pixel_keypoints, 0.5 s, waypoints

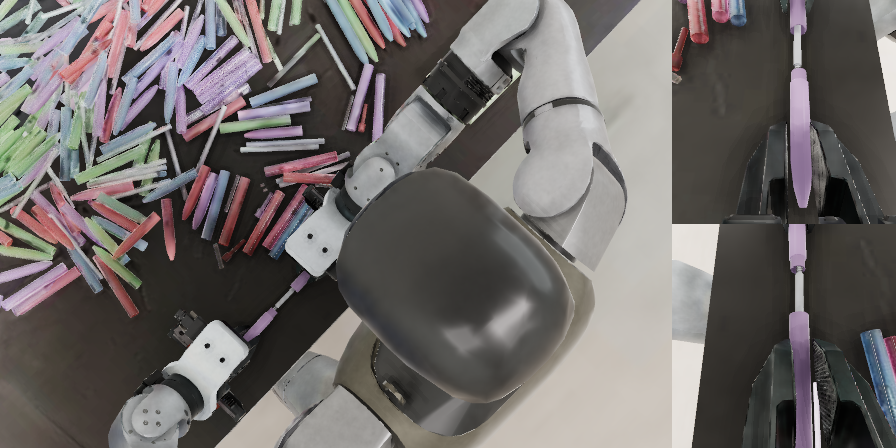R -29 53 1047, -48 63 61, -73 -67 11, 10. L -93 122 1040, 52 -44 73, 74 66 -12, 10. Camera 1057, 0 -16 -99

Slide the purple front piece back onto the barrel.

R528467501480582500465561499 L334776498413692498398670497
